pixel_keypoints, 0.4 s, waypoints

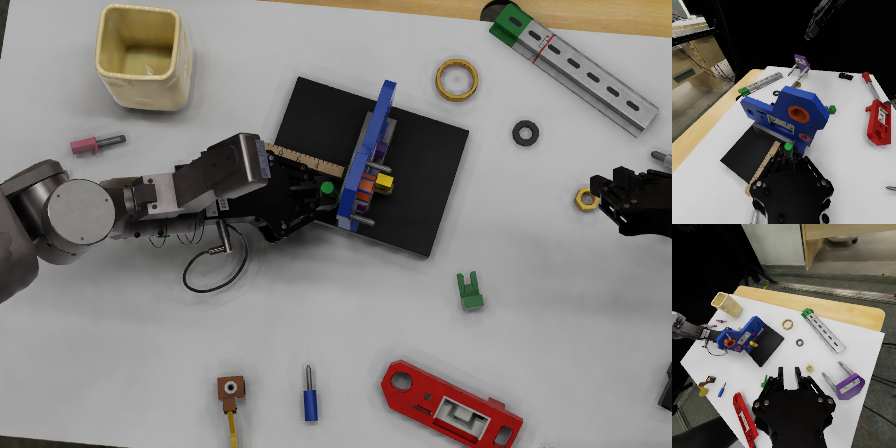R 251 -37 944, -50 -35 79, 86 -30 42, 20. L -15 -32 1065, 87 -8 49, 20 96 -19, 14. Camera 1087, 0 -20 -98

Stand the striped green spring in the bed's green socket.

R859574517750517523788489519 L376466501490485499481423501
